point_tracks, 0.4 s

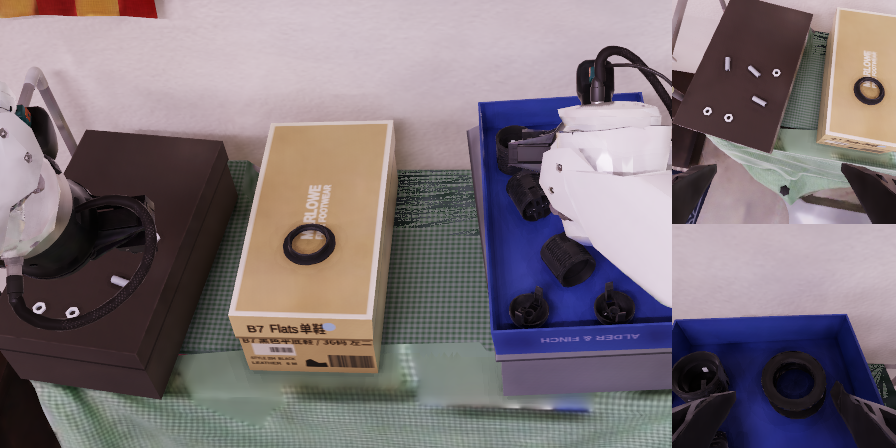R 244 -73 1029, 15 -16 98, 99 -1 -16, 69. L -201 26 862, 10 22 97, 99 -13 -7, 88. Camera 957, -14 -61 -78
0: (592.6, 162.3, 0.912)
1: (536.5, 151.0, 1.036)
2: (628.3, 149.0, 1.022)
10: (38.5, 224.0, 0.746)
11: (156.7, 246.5, 0.858)
12: (30.3, 263.6, 0.866)

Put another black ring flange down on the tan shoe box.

0: (600.5, 162.6, 0.917)
1: (546.8, 150.5, 1.041)
2: (638.3, 149.8, 1.025)
10: (38.5, 223.8, 0.746)
11: (156.7, 246.6, 0.858)
12: (30.3, 263.6, 0.866)
